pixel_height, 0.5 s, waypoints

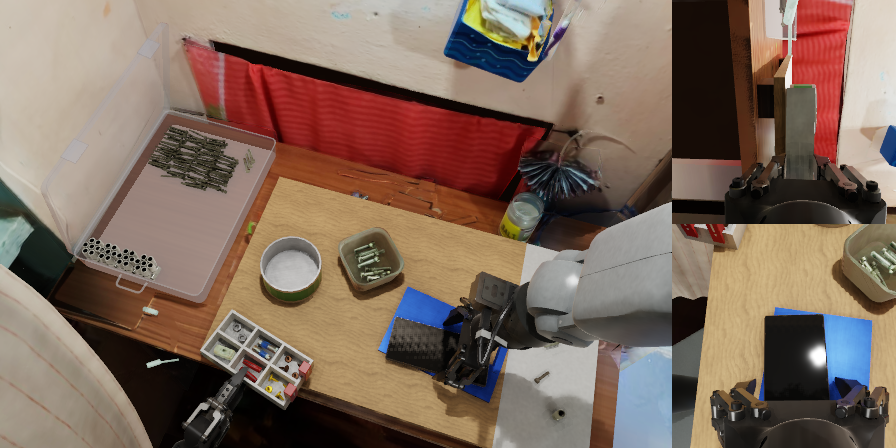R 163 849 268, -32 94 9, 28 0 96, 89. L -141 848 228, 53 0 85, 0 -100 1, 30. Camera 896, 0 86 51, 100 0 0

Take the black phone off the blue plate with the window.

R440350047500500501450 L243377048500500500470
